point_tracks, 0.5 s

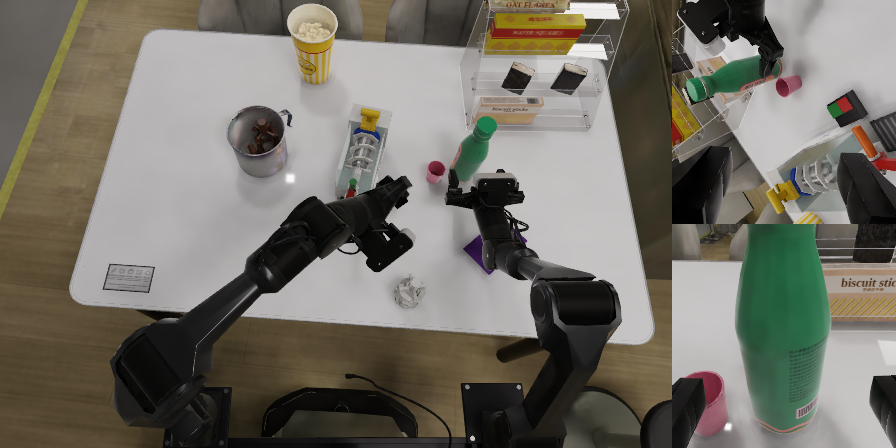R 307 -105 1006, -3 -76 65, 100 -2 2, 89. L 82 -32 770, 50 -17 85, -67 55 50, 56. Camera 978, 1 -38 -92
0: (489.7, 217.4, 0.928)
1: (451.6, 176.6, 1.004)
2: (500.8, 175.7, 1.007)
10: (351.3, 216.0, 0.668)
11: (369.2, 217.4, 0.789)
12: (401.8, 191.7, 0.751)

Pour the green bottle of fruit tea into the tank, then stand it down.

0: (483.0, 195.1, 0.961)
1: (446.4, 157.3, 1.038)
2: (494.2, 156.5, 1.040)
10: (351.6, 216.3, 0.668)
11: (369.4, 217.7, 0.789)
12: (402.2, 192.0, 0.751)
